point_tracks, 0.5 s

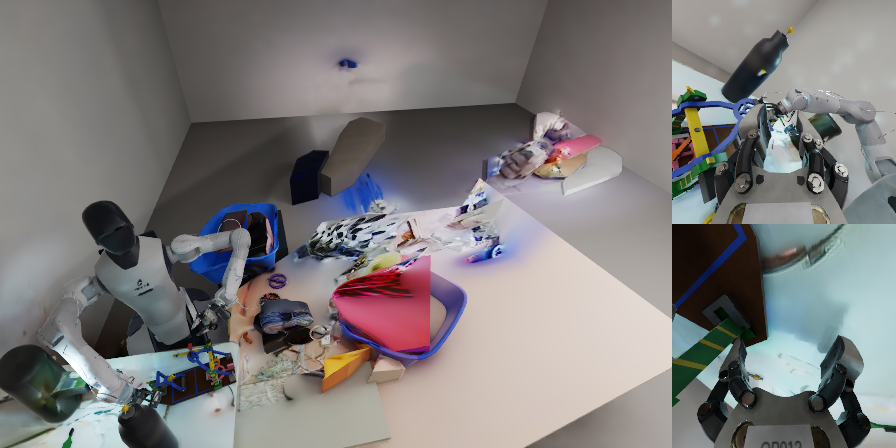R -851 830 1518, 20 71 68, -13 70 -70, 108. L -633 484 1525, -29 45 -84, -56 -79 -23, 35. Camera 1658, 0 -78 -62
0: (131.0, 398.4, 1.437)
1: (154.5, 392.9, 1.563)
2: (139.6, 423.9, 1.473)
10: (212.3, 313.0, 1.626)
11: (192.4, 326.5, 1.518)
12: (200.4, 335.2, 1.531)

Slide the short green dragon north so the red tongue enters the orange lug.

0: (131.5, 398.1, 1.437)
1: (154.9, 392.7, 1.563)
2: (139.8, 424.0, 1.472)
10: (212.3, 313.0, 1.626)
11: (192.3, 326.4, 1.518)
12: (200.4, 335.3, 1.531)
